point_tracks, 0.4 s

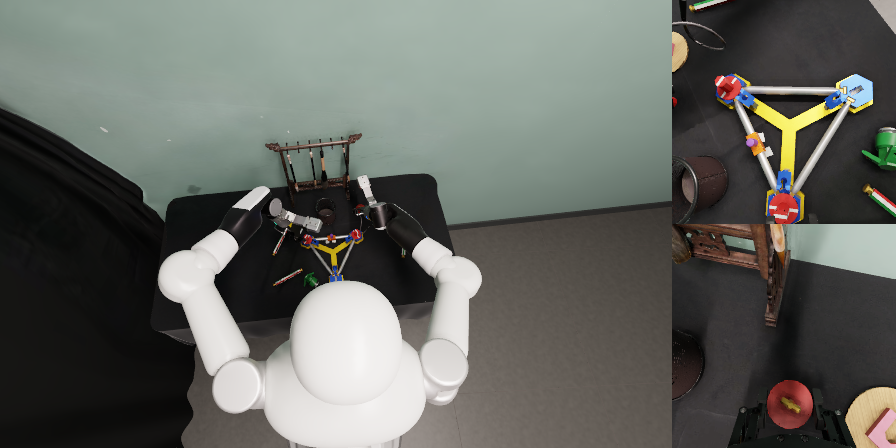R 108 -66 1375, -19 -15 97, 95 -27 14, 41. L -125 41 1243, 40 40 83, -32 91 -28, 32. Camera 1267, -2 -44 -90
0: (369.0, 211.9, 1.258)
1: (354.3, 210.6, 1.370)
2: (367.7, 206.8, 1.379)
10: (287.8, 222.2, 1.143)
11: (301.6, 240.6, 1.235)
12: (306.2, 228.5, 1.250)

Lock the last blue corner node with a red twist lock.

0: (370.3, 213.1, 1.223)
1: (355.0, 211.8, 1.331)
2: (359.3, 211.0, 1.338)
10: (282.2, 228.6, 1.132)
11: (302.2, 244.5, 1.218)
12: (305.5, 231.4, 1.230)
